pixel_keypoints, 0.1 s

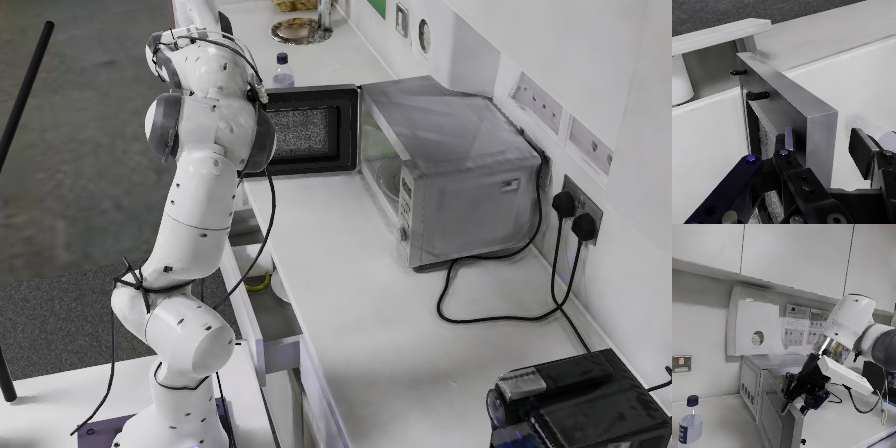R -273 -309 2001, 6 51 86, -9 -86 51, 47. Camera 1201, 0 -80 -60

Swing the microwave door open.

R373256507383320507384291506
